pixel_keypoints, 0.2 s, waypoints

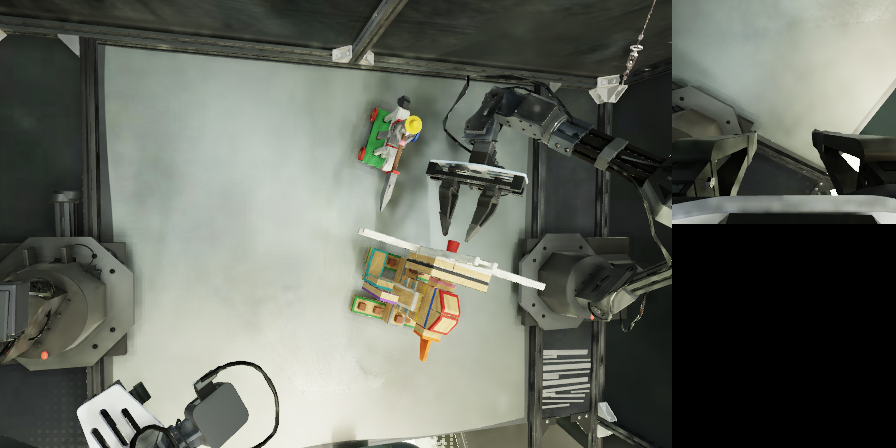R 193 12 613, -29 96 -4, -82 -23 53, 29. L -228 237 481, -23 2 97, 51 86 10, 50. Camera 711, 24 3 -97

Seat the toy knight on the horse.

R650360452648482480607466488 L289863500335818500302747499
